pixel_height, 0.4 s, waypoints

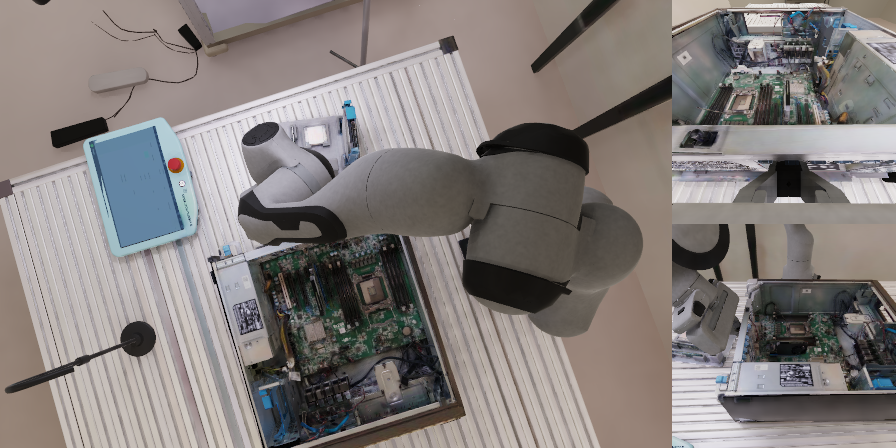R -82 1029 63, 17 82 -55, -96 0 -29, 0. Camera 1169, 0 100 8, 100 0 0

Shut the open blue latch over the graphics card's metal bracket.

R299239141501501500500
